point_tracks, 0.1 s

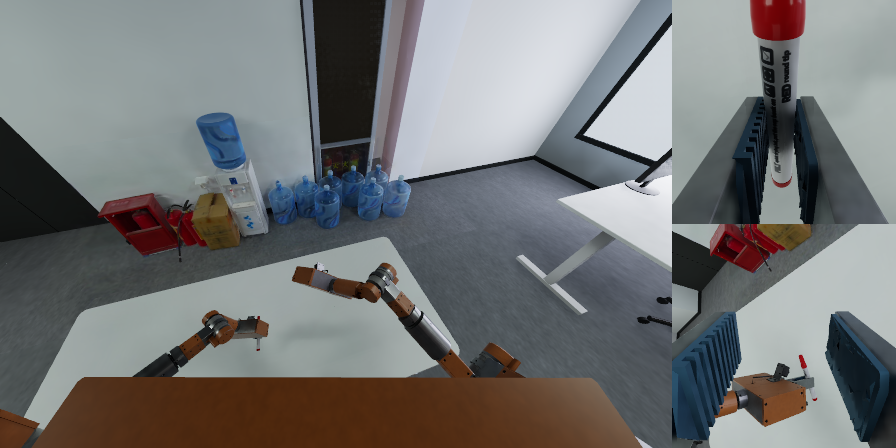R -108 178 706, -64 8 76, 71 42 56, 40. L -314 443 862, 18 58 80, 98 -13 -13, 11. Base. Camera 1025, 0 -71 -70
0: (325.2, 283.1, 0.615)
1: (295.4, 275.8, 0.689)
2: (310.1, 281.0, 0.723)
10: (241.5, 329.4, 0.766)
11: (261.1, 334.8, 0.860)
12: (253.7, 335.3, 0.864)
base: (0.000, 0.000, 0.000)

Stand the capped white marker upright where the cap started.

0: (325.3, 283.1, 0.615)
1: (295.4, 275.8, 0.689)
2: (310.1, 281.0, 0.723)
10: (244.0, 330.3, 0.752)
11: (263.7, 332.0, 0.853)
12: (259.1, 331.9, 0.857)
